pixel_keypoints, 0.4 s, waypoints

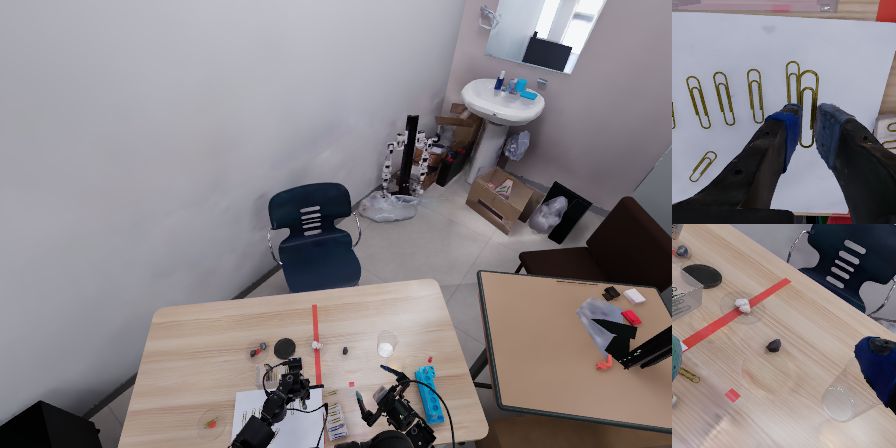R 100 458 1003, -58 -41 71, 71 -68 19, 94. L -118 562 1131, 3 56 83, 99 -12 4, 8. Camera 1281, -3 -67 -74

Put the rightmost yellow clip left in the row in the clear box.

L438725514447735512442736513
